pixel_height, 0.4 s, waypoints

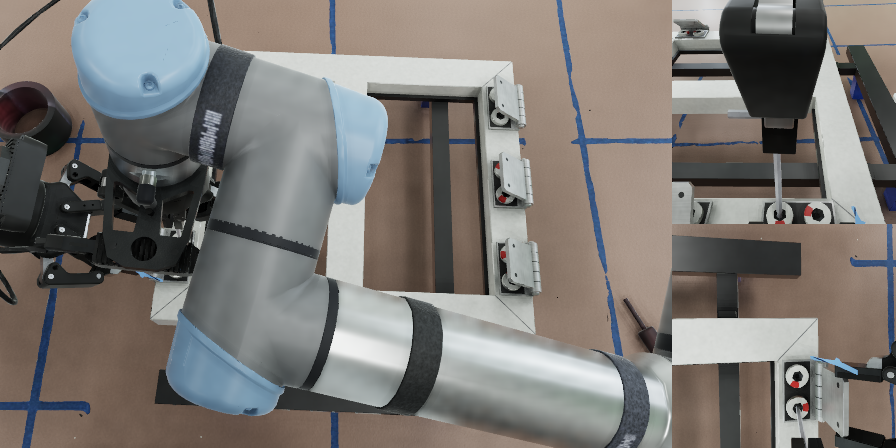R -166 575 225, -19 98 5, -98 -19 5, 5. L -219 627 213, 74 67 -2, -4 1 -100, 54. Camera 798, 1 94 35, 100 -1 0

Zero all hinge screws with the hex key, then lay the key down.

R175215231499503500495 L139242172500500500460
